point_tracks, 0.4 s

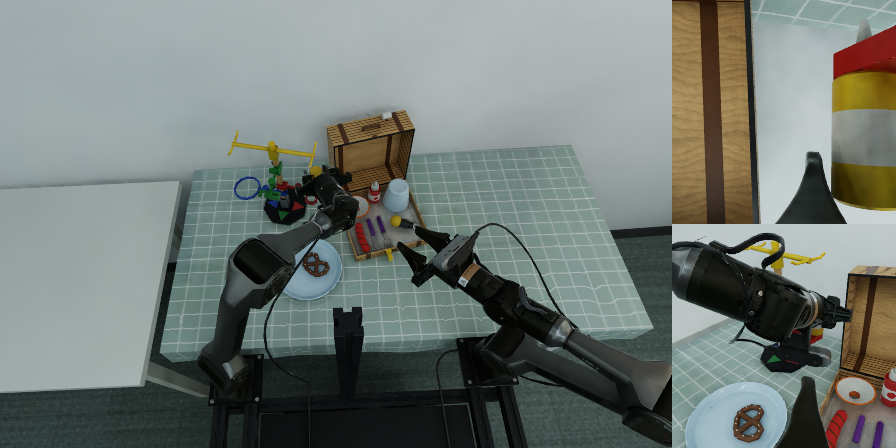R 157 32 805, -69 -55 48, 72 -57 40, 49. L -54 -135 1021, -34 -51 79, -93 28 -22, 46. Camera 981, -2 -50 -87
0: (459.5, 274.6, 0.748)
1: (400.2, 249.3, 0.792)
2: (421.8, 229.9, 0.819)
10: (330.4, 193.1, 0.927)
11: (303.5, 175.9, 1.014)
12: (327.2, 169.6, 1.029)

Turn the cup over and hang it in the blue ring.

0: (454.6, 269.0, 0.766)
1: (397.5, 244.0, 0.815)
2: (420.2, 225.8, 0.841)
10: (333.3, 197.8, 0.909)
11: (305.5, 180.2, 0.996)
12: (330.3, 173.6, 1.011)
